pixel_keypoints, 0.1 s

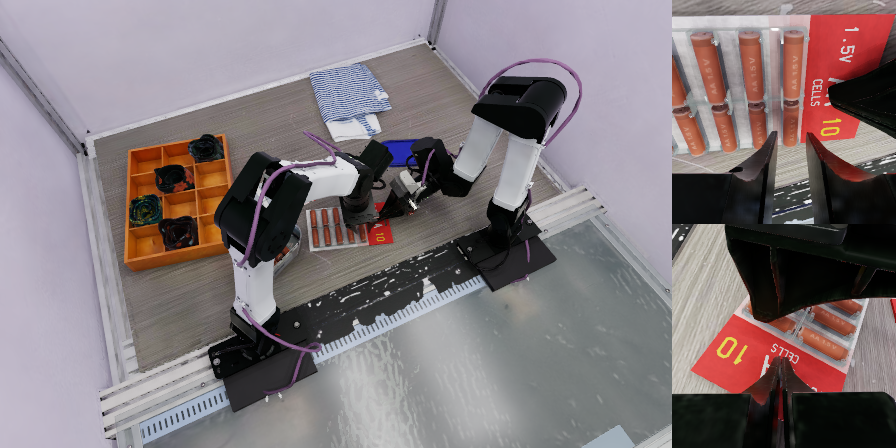R 103 -12 1000, -84 54 -1, -53 -82 22, 0. L 60 4 974, 9 24 97, 98 -19 -4, 23. Camera 873, 0 -51 -86

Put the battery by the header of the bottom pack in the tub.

R580455501542499502538489502 L524481494533498495519502495
